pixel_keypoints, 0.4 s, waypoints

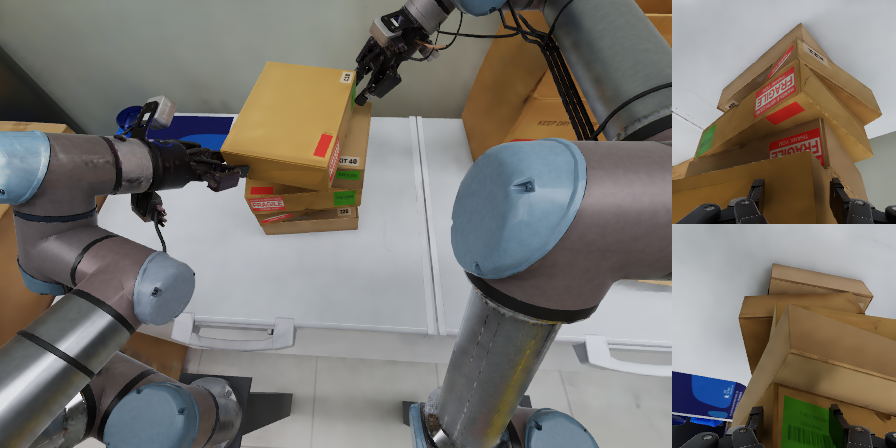R 45 -292 667, -62 52 58, 25 84 -48, 55. L -197 -116 574, 48 -19 85, -78 -54 32, 55. Camera 769, -2 -49 -87

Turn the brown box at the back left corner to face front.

R585279433536308460533347453 L322347581382354556394393538
